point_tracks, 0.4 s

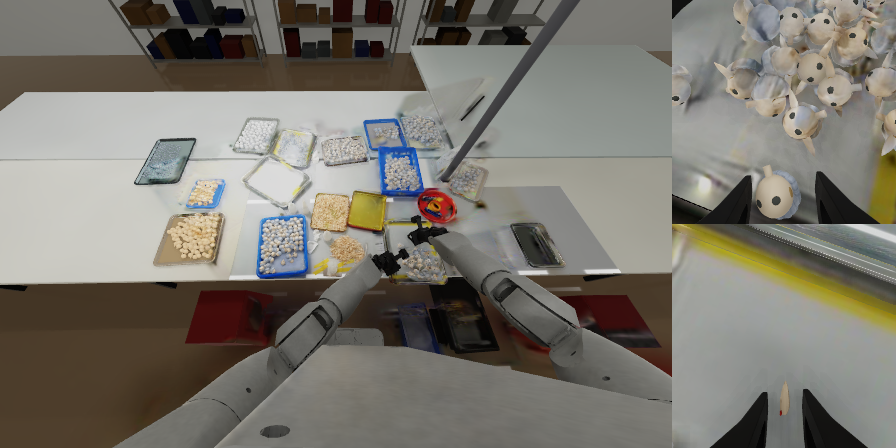R 399 63 1063, -25 3 97, 91 -32 24, 21. L 297 193 984, 66 13 74, 35 82 -45, 38. Base. Head 0 62. Camera 983, 0 -48 -88
0: (426.1, 236.4, 0.946)
1: (407.6, 237.1, 1.058)
2: (413.9, 234.5, 1.068)
10: (384.4, 263.5, 0.895)
11: (398.9, 268.4, 0.971)
12: (393.2, 257.8, 0.997)
base: (0.000, 0.000, 0.000)
head: (0.000, 1.078)

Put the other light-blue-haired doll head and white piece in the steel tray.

0: (425.6, 235.7, 0.944)
1: (406.9, 236.3, 1.055)
2: (413.4, 233.6, 1.065)
10: (385.1, 262.9, 0.892)
11: (399.7, 267.9, 0.968)
12: (393.8, 257.2, 0.994)
